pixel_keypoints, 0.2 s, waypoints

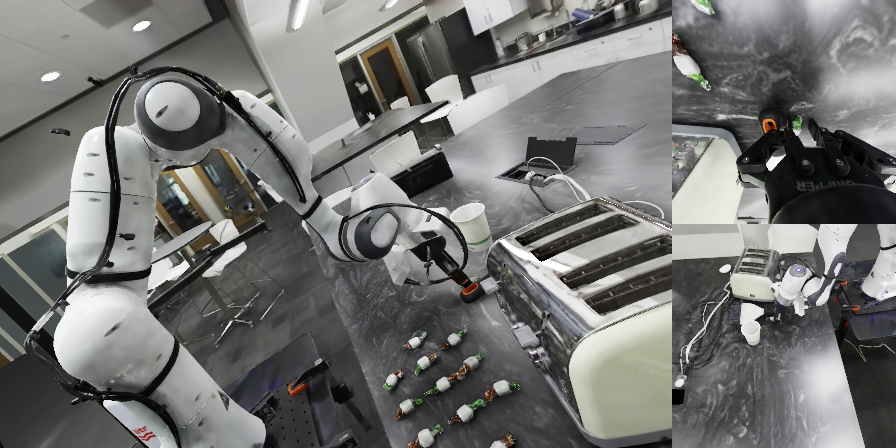R 302 133 769, 71 65 27, -5 -33 94, 34. Camera 512, -47 -82 -31

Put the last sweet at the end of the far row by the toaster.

R600535495637591496626575496
